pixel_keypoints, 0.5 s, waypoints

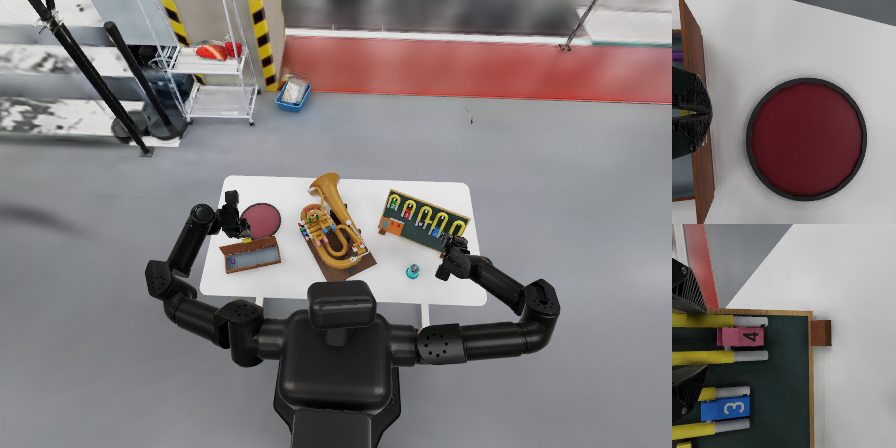R 480 48 1422, 30 -21 93, -90 -38 20, 46. L -373 52 1440, -2 28 96, 99 -13 6, 0. Camera 1415, -1 -47 -88

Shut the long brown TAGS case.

R617529500622521501611514499 L405534483415538486410539486
